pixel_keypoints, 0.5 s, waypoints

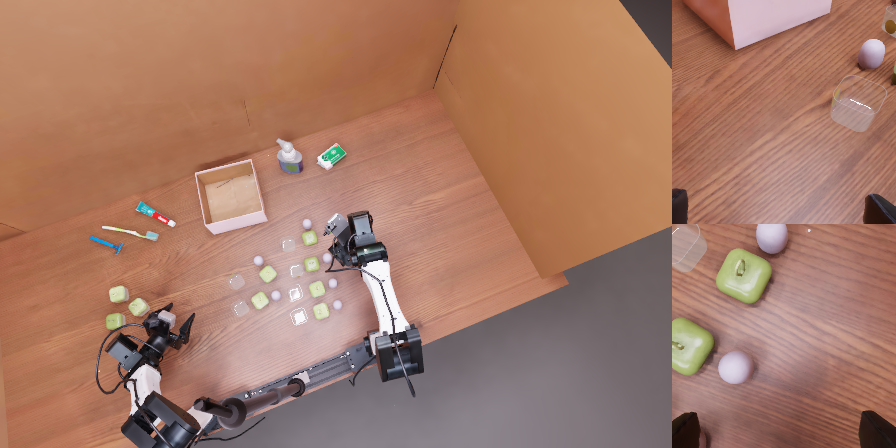R 18 53 1311, -34 -8 94, 70 -69 20, 62. L -447 255 1300, 37 -67 64, 92 38 -13, 69. Camera 1429, 0 -30 -95

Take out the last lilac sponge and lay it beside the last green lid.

R534540494504545492527515494 L320685500360643500332622500
